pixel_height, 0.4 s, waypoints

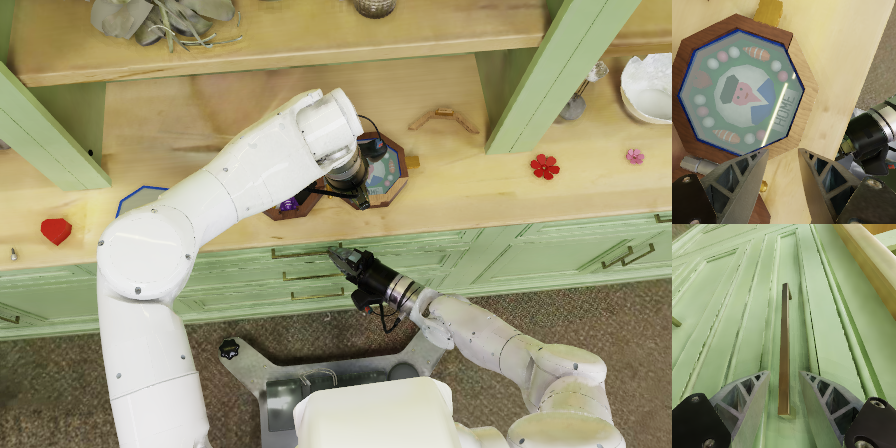R 0 1167 359, -82 19 55, -2 -96 29, 27. L 34 957 424, 19 98 11, 44 2 -90, 25. Camera 1233, 0 94 34, 100 0 0

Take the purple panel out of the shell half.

R336251068500500500501 L329191276496447500501
